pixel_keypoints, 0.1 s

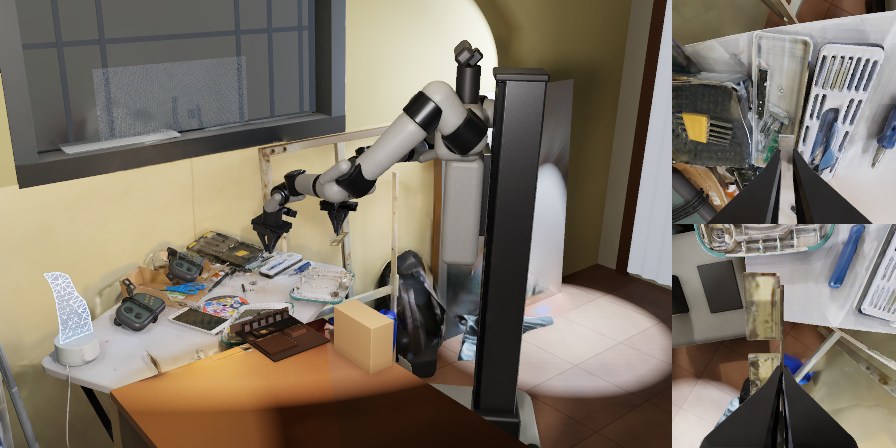R 4 22 2163, -6 99 15, -95 -10 29, 2. L -192 74 2121, -12 89 44, 87 31 -38, 9. Camera 856, 0 -94 -34

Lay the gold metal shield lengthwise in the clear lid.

R504446514503506515499505514 L443482522441537523436534522
